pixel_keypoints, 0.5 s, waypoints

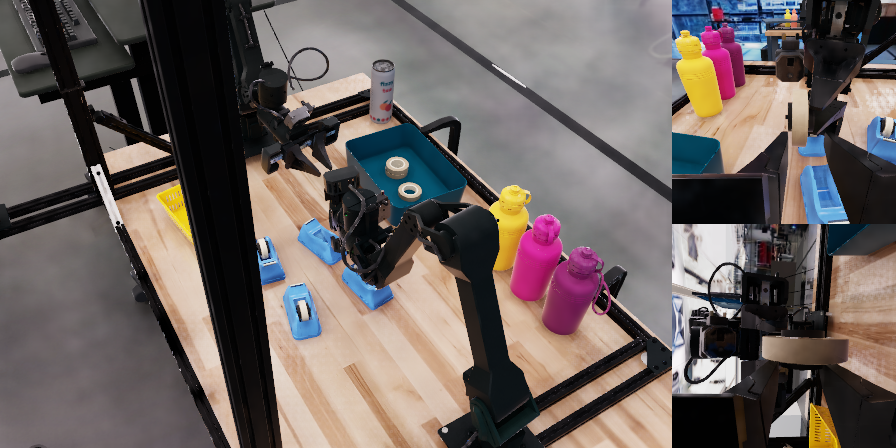R -6 -67 1251, -29 -59 75, 8 77 64, 25. L -26 -109 1281, 61 69 -39, -78 44 -44, 25. Camera 981, 0 -71 -70

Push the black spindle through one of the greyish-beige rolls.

R516504500496438503498458497 L460366497485432496501420494
